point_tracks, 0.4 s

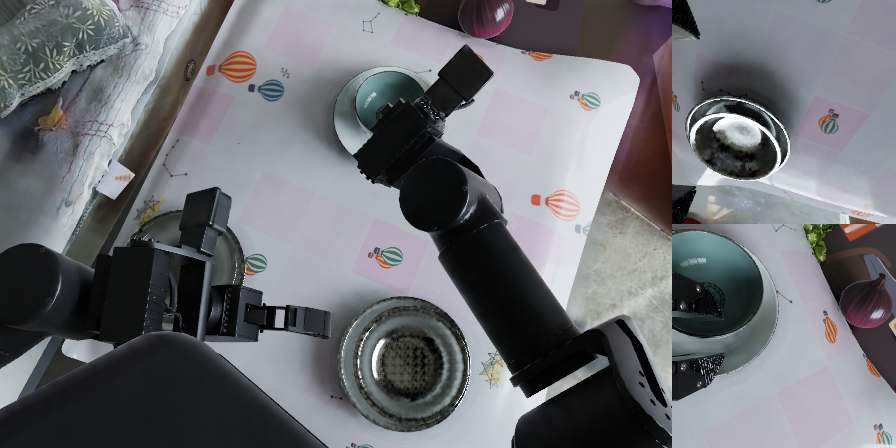R 121 -146 900, 22 -23 95, 71 71 1, 4. L -43 135 750, 58 28 77, 81 -12 -57, 82. Camera 902, 0 -26 -97
0: (408.5, 134.3, 0.786)
1: (411.3, 121.4, 0.900)
2: (422.4, 132.5, 0.900)
10: (233.5, 317.0, 0.657)
11: (334.6, 331.2, 0.721)
12: (270.6, 332.8, 0.779)

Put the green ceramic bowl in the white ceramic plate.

0: (407.2, 137.8, 0.796)
1: (407.0, 122.0, 0.910)
2: (424.5, 139.6, 0.910)
10: (233.7, 317.2, 0.657)
11: (334.8, 331.4, 0.721)
12: (270.7, 332.9, 0.779)
